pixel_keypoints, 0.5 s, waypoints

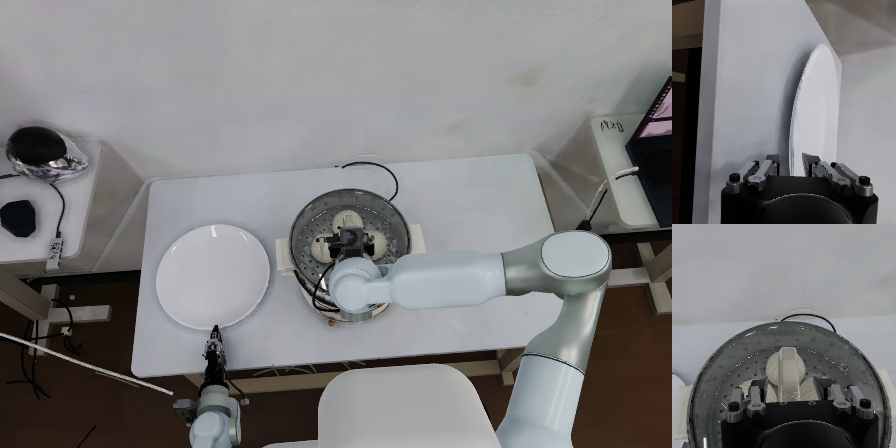R 32 24 1216, -1 -29 96, 100 -4 0, 54. L -309 281 1403, -13 -60 79, -9 -79 -61, 28. Camera 1390, -2 -47 -88

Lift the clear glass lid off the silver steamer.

R516543500497517500532515500 L375723457374651456380678464
